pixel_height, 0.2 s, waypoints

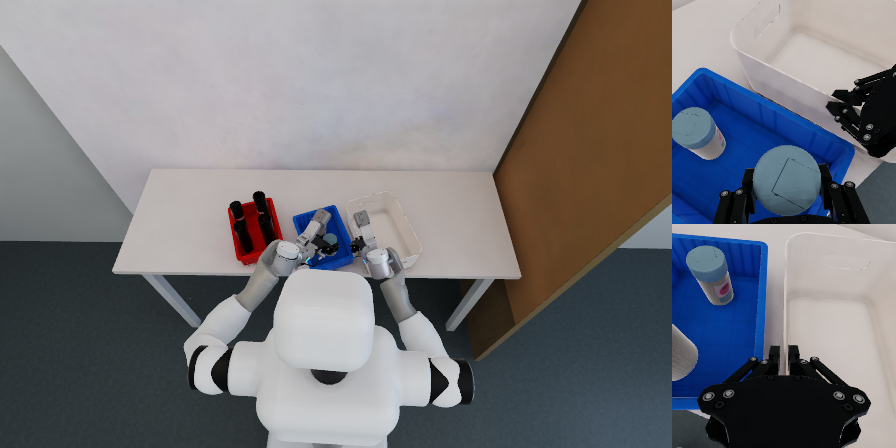R 77 1129 699, -18 65 74, 94 -11 32, 8. L -26 1089 666, 46 65 61, 80 -2 -59, 48. Camera 1236, 0 83 56, 100 0 0

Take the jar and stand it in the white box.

R359239108500500500524 L329239164502519501486
